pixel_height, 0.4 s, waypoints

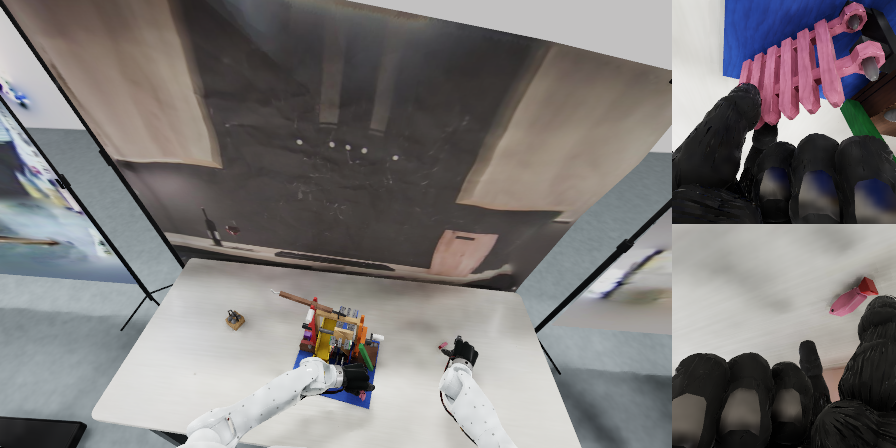R 475 1236 535, -32 76 57, -87 1 -49, 49, tips -15 -111 187, -16 -175 187, -4 -125 121, 9 -127 111, 20 -126 101. L 111 1213 368, 30 83 -46, 81 4 59, 7, tips 10 130 181, 2 158 179, 1 125 124, 13 124 111, 23 124 101. Camera 1274, 1 71 71, 100 -1 0

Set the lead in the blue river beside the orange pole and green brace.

R448348023500500500503t501500500i500501500l500500500 L363392062500500500516t495496503i497505503m500500500l500500500
